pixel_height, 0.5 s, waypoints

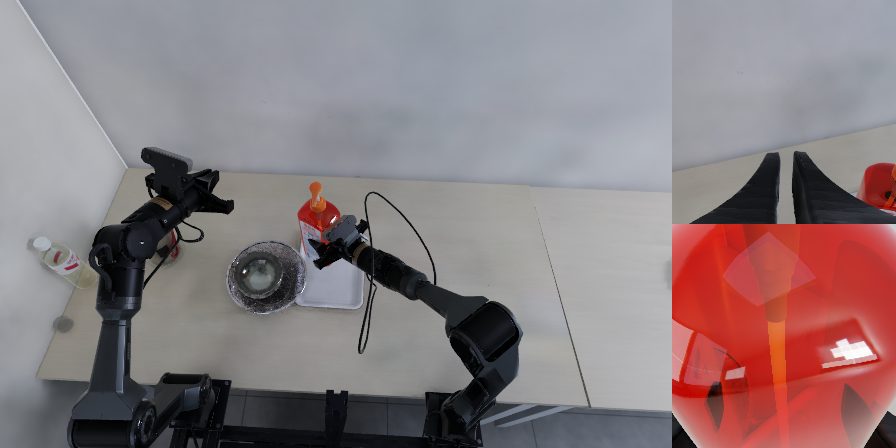R -21 839 514, -64 39 66, 72 0 70, 71. L -229 577 476, 32 36 88, 94 0 -34, 9. Camera 1055, 1 84 54, 100 -1 0

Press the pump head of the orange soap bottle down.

R334249134499518500461 L211177478500500500501
